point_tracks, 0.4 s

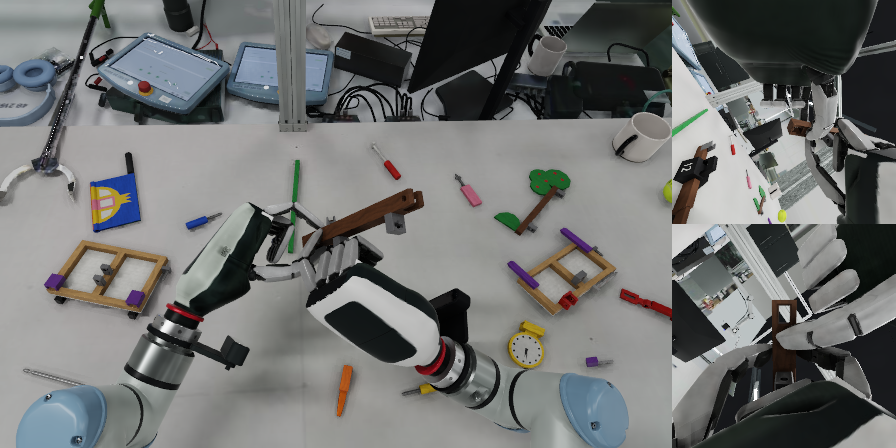R -12 15 617, -24 -85 48, -78 -13 -62, 22, tips 25 110 203, 29 145 204, 11 102 144, -14 105 142, -31 108 141. L -21 21 623, 98 -6 16, -11 -95 28, 23, tips -28 101 209, -31 139 211, -15 98 148, 10 103 143, 26 109 140. Camera 804, 4 -52 -85
0: (349.6, 313.9, 0.560)
1: (339.2, 235.8, 0.630)
2: (315.8, 232.5, 0.604)
3: (0.025, 0.110, 0.203)
4: (0.029, 0.145, 0.204)
5: (0.011, 0.102, 0.144)
6: (-0.014, 0.105, 0.142)
7: (-0.031, 0.108, 0.141)
10: (236.1, 244.6, 0.604)
11: (320.2, 224.3, 0.629)
12: (323.1, 253.4, 0.617)
13: (-0.028, 0.101, 0.209)
14: (-0.031, 0.139, 0.211)
15: (-0.015, 0.098, 0.148)
16: (0.010, 0.103, 0.143)
17: (0.026, 0.109, 0.140)

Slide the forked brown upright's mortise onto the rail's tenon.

0: (349.6, 313.9, 0.560)
1: (333.3, 235.0, 0.623)
2: (322.2, 233.5, 0.611)
3: (0.025, 0.109, 0.203)
10: (233.4, 246.9, 0.602)
11: (317.0, 221.6, 0.630)
12: (321.1, 259.4, 0.614)
13: (-0.029, 0.100, 0.210)
14: (-0.032, 0.141, 0.212)
